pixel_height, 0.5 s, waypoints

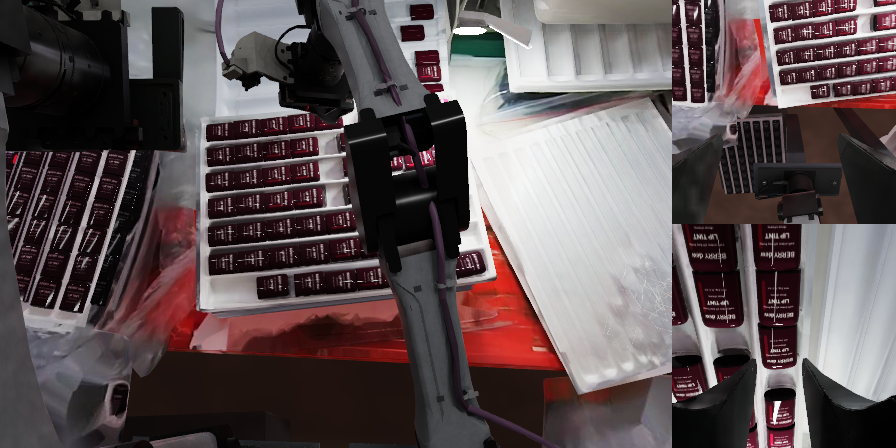R -38 660 449, -34 94 1, -11 -5 99, 33. L -191 389 242, 1 88 47, 100 0 -2, 87. Camera 800, -3 93 38, 100 4 0

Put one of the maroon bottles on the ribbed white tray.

R328118117496500499500
